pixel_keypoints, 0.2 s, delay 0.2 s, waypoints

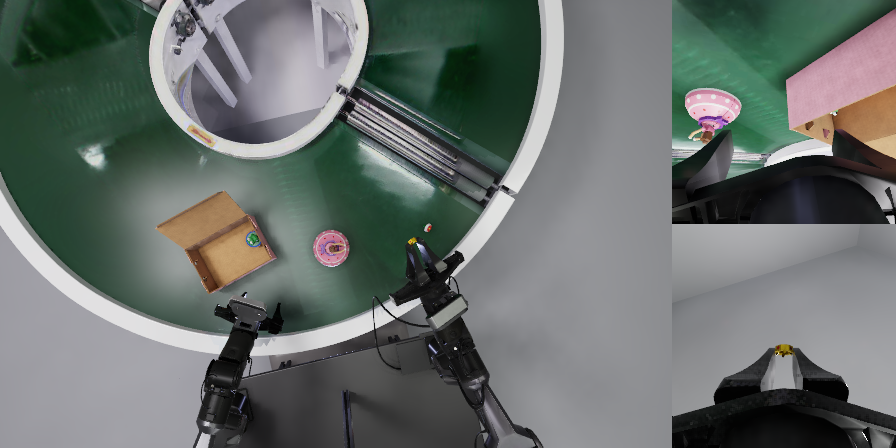R 149 43 771, -42 -84 -34, -84 50 -20, 17. L -185 195 1025, 13 -60 79, -97 -26 -4, 80. Camera 1189, 1 -4 -100

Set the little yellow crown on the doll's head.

R585596512564513537551526540 L411677500408611500444625500
